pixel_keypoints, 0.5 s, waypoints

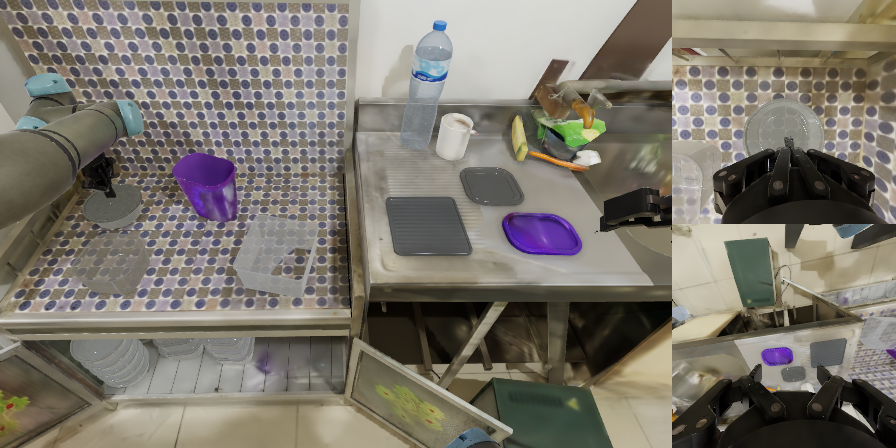R 400 7 483, 4 24 97, -99 -13 7, 88. L -625 -86 1006, -1 68 73, -2 -74 68, 0. Camera 773, 2 -68 -73

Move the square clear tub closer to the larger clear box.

L255400498277448501274458496
